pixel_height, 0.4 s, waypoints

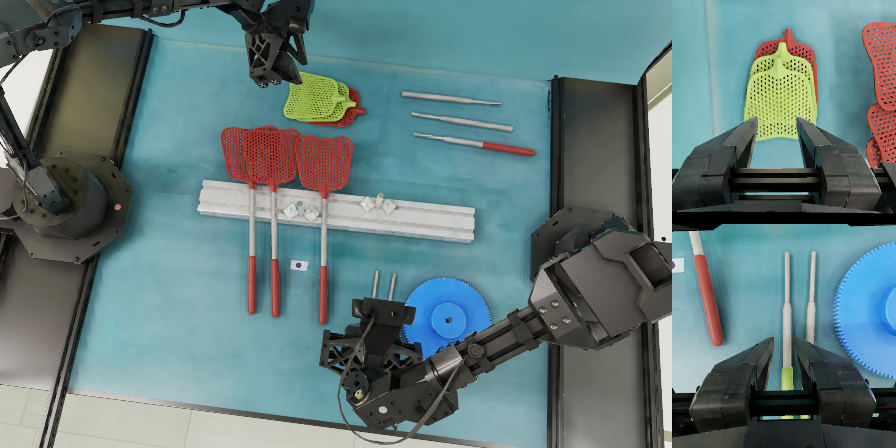R 66 853 72, 5 83 55, 99 3 -13, 19. L -55 807 538, 55 83 -11, -18 -2 -98, 35. Camera 897, 1 96 29, 100 -1 0

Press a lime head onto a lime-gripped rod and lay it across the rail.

R370329039500501500499 L300070090500500500501
